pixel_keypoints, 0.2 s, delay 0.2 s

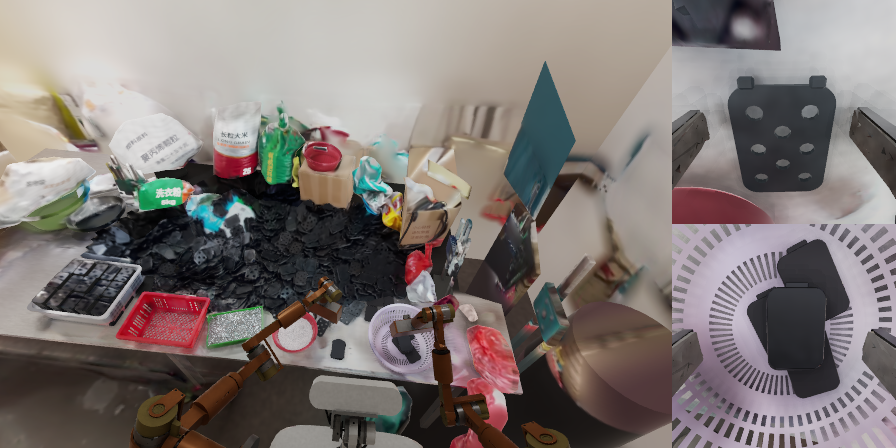R 281 439 1260, -6 51 86, 99 -10 13, 74. L -58 433 1396, -4 74 68, 88 35 -33, 68. Camera 1322, 1 -70 -71

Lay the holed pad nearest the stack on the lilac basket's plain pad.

R577652500559664501579659499 L487623504495650505480639502
